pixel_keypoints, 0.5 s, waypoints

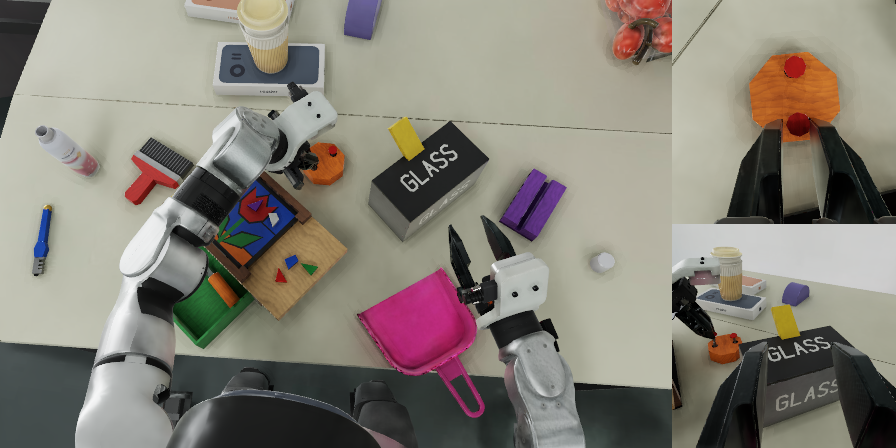R 151 6 581, -31 -87 38, 95 -30 7, 33. L -34 -99 754, 43 2 90, 55 79 -28, 13. Camera 728, 0 -35 -94

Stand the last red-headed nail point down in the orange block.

R678658500608520500656497500 L432385510480411511472397506
